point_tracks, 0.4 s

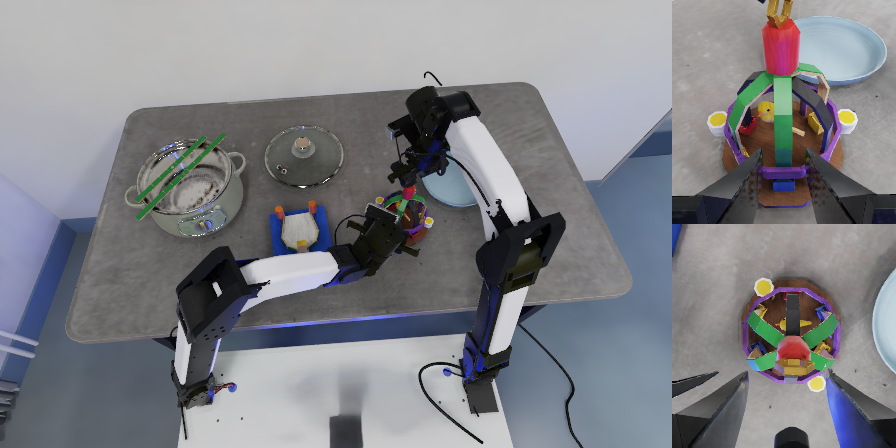R 171 -100 847, -9 36 93, 85 -46 26, 46. L 133 -1 881, 43 -41 81, 88 40 -26, 26. Camera 891, -2 -50 -87
0: (429.5, 150.5, 0.735)
1: (400.5, 185.8, 0.838)
2: (423.9, 173.2, 0.855)
10: (375.4, 247.5, 0.785)
11: (402.2, 227.7, 0.875)
12: (384.0, 219.7, 0.887)

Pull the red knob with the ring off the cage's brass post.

0: (430.5, 150.8, 0.737)
1: (402.7, 186.6, 0.840)
2: (426.5, 173.7, 0.856)
10: (376.1, 248.5, 0.787)
11: (402.5, 228.6, 0.878)
12: (384.6, 220.7, 0.890)
